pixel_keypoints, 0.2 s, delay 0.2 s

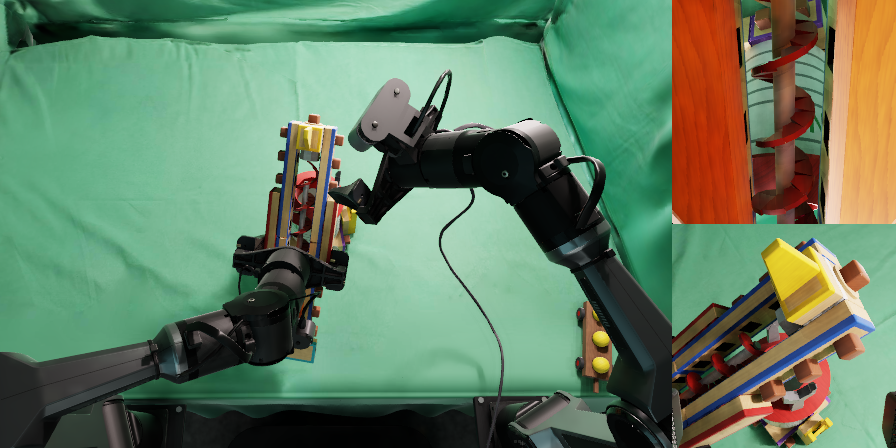R 28 -72 620, -62 -4 78, 50 -80 35, 90. L -54 38 718, 10 -28 96, -99 -16 5, 95. Camera 851, 1 -38 -92

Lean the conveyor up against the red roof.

R597405500500466499544363501 L445595514425532510499552511
